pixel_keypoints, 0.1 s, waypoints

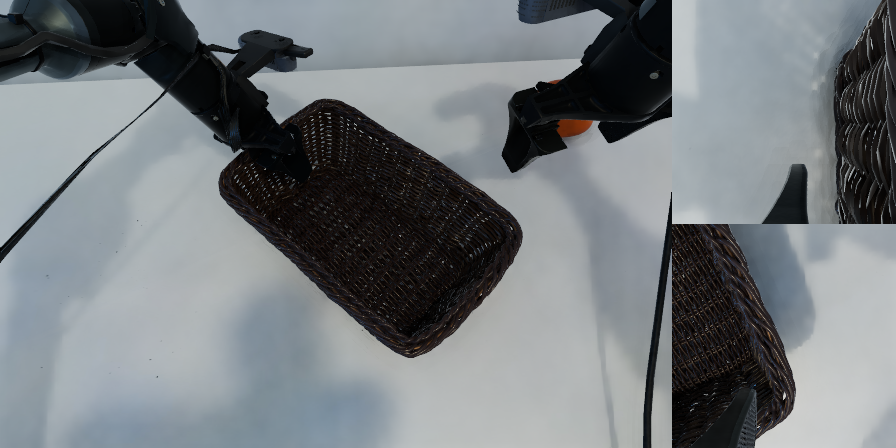R 206 -75 414, -11 39 91, 93 -28 23, 100. L -65 -78 554, 48 43 76, 66 39 -64, 71. Camera 506, -3 -51 -86

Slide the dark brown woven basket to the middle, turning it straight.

L380311505468423510425390502
